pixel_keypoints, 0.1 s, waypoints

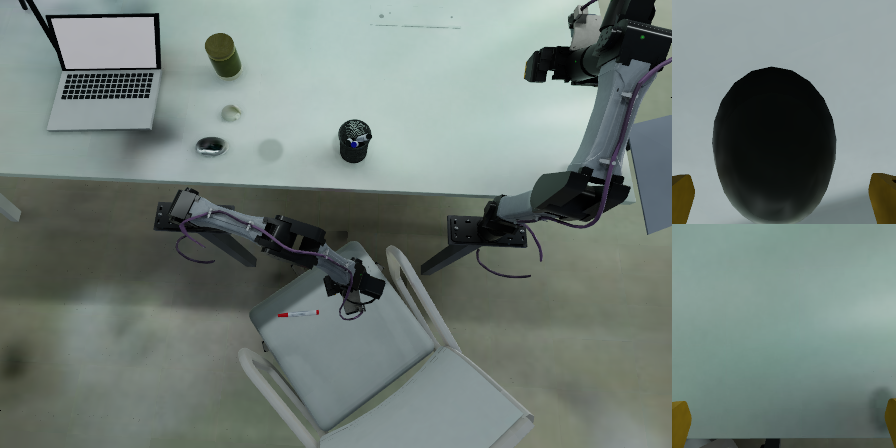R 472 -324 826, 1 -21 98, 100 5 0, 93. L 33 197 1270, -4 25 97, -97 24 -10, 85. Camera 1028, 0 -26 -97

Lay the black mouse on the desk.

R754258500 L513584507498596508525585505
